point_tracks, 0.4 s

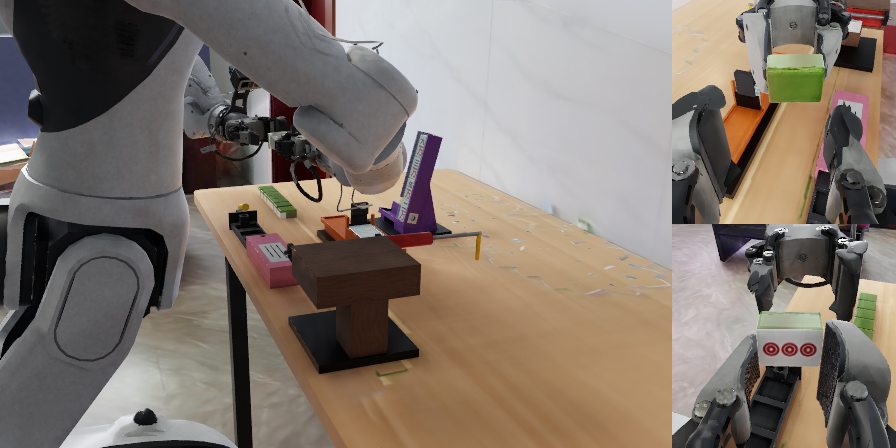R -96 -151 1249, -61 -22 76, 79 -18 58, 35. L -122 -164 1299, 61 25 -75, -79 20 -58, 53. Camera 442, 0 -95 -31
0: (322.0, 149.8, 1.158)
1: (269.7, 142.0, 1.233)
2: (295.3, 138.7, 1.265)
10: (238.7, 127.5, 1.389)
11: (254.2, 139.0, 1.278)
12: (286.9, 134.1, 1.320)

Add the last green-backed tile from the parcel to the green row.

0: (324.1, 150.3, 1.161)
1: (279.9, 137.5, 1.245)
2: (289.1, 136.2, 1.256)
10: (235.4, 129.7, 1.381)
11: (250.5, 137.6, 1.268)
12: (284.2, 133.2, 1.311)
